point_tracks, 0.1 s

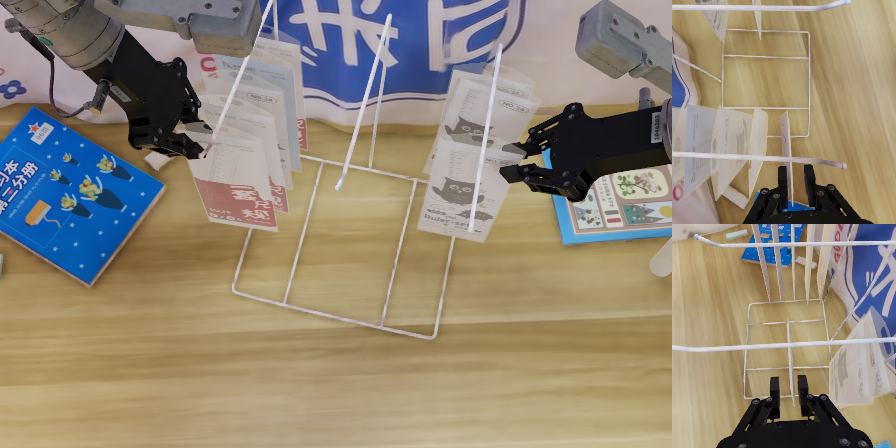R 170 -58 706, -77 12 63, 21 -88 43, 17. L -131 -80 703, 42 46 78, -17 88 -44, 16. Camera 884, 0 -40 -92
0: (651.9, 136.7, 0.631)
1: (516.6, 178.6, 0.698)
2: (520.8, 145.3, 0.714)
10: (109.6, 55.1, 0.609)
11: (189.0, 154.5, 0.695)
12: (198.8, 121.9, 0.711)

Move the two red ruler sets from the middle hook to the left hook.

0: (673.7, 120.0, 0.603)
1: (529.7, 181.7, 0.666)
2: (538.9, 115.1, 0.696)
10: (78.2, 25.5, 0.582)
11: (164.5, 132.4, 0.668)
12: (175.3, 97.6, 0.685)
